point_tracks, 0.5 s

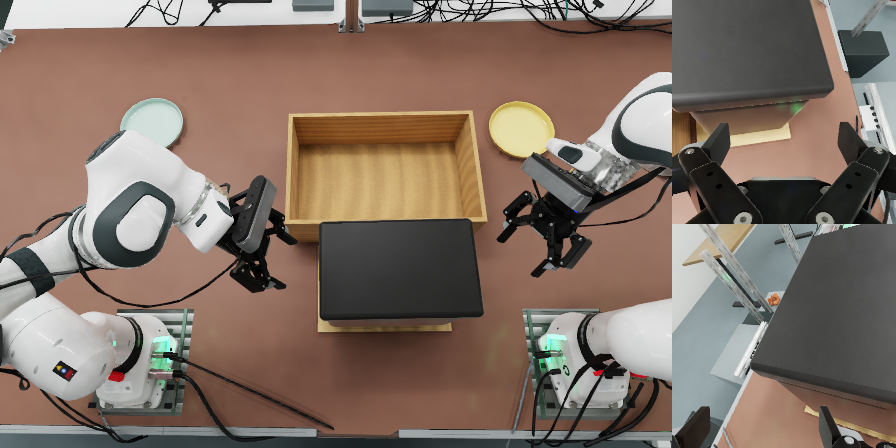R 328 63 731, -49 76 43, -36 -62 69, 89. L -86 76 737, 62 51 60, -17 83 -53, 89. Camera 1025, -2 -32 -95
0: (564.1, 207.6, 0.680)
1: (536.9, 280.3, 0.694)
2: (496.7, 239.3, 0.769)
10: (239.3, 232.9, 0.665)
11: (281.8, 292.5, 0.709)
12: (295.7, 239.9, 0.766)

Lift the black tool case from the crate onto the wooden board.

done
